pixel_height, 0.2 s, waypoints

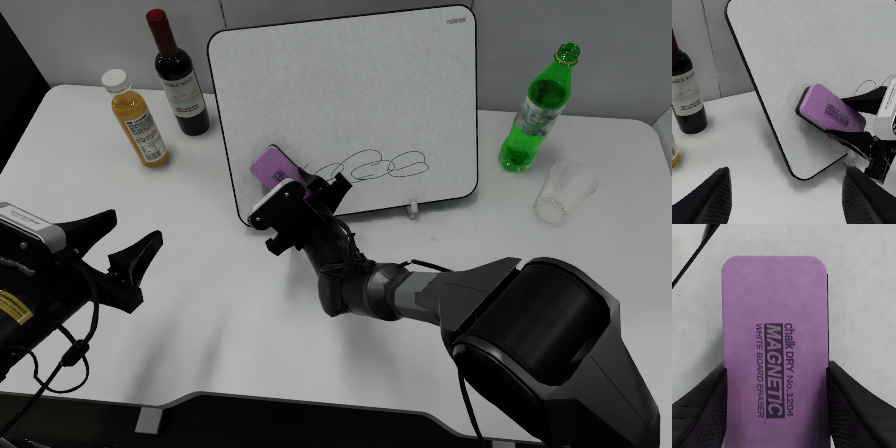R -66 575 408, -39 31 87, 73 -47 50, 47. L -230 455 263, 41 33 85, 90 -1 -44, 57. Camera 685, 0 86 52, 100 0 0

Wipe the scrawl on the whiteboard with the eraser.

R291190107499499500455 L129232229500500500501
